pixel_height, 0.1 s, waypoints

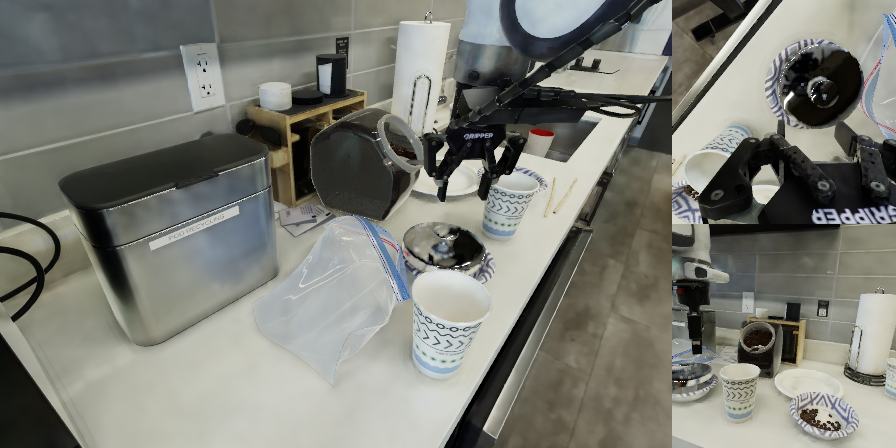R 199 271 509, 2 100 3, -100 2 -6, 61. Camera 408, 0 54 84, 100 -1 0

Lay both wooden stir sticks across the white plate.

R499168161497513502499
